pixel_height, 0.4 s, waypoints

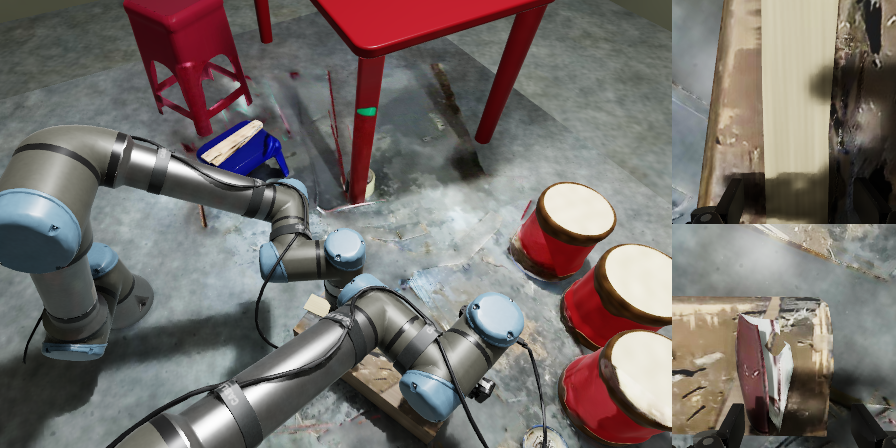R 217 847 231, 0 100 0, 80 0 -60, 76. L 13 927 405, 0 100 0, -43 -1 -90, 77. Camera 1034, 0 81 59, 100 0 0

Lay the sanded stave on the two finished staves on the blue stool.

R445381188500500500499 L341316107500500500460
